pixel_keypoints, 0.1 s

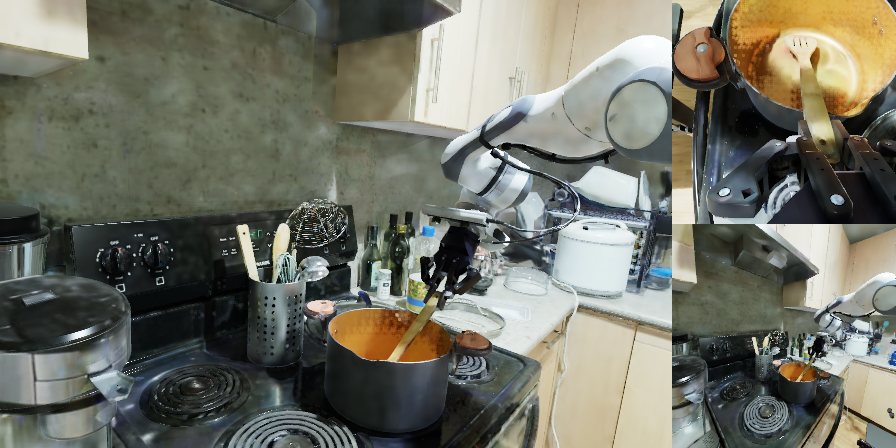R 201 157 818, -47 83 -31, -72 -16 67, 25. Camera 440, 6 -98 -17

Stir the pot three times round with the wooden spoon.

R621541500603617510594612490
